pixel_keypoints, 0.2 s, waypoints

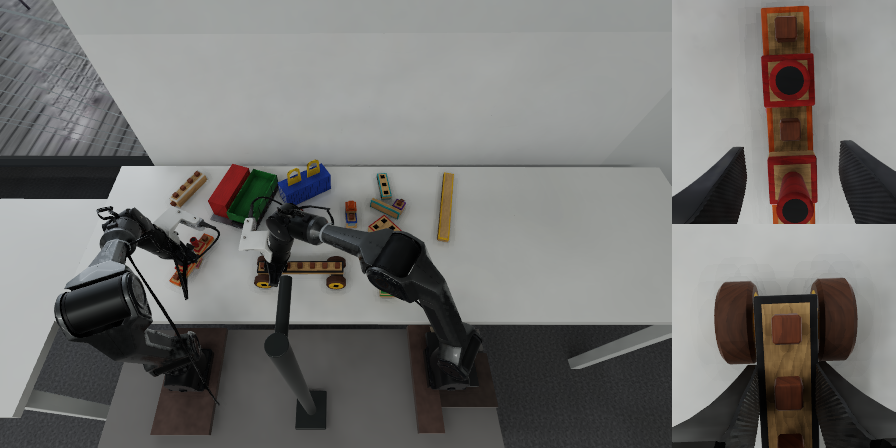R -155 107 911, -23 52 82, 1 -84 53, 31. L -397 80 914, 10 34 94, 92 32 -22, 51. Camera 889, 0 -54 -84

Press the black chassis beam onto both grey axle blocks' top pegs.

R445529500440567509440557491 L321526500360554499335538501
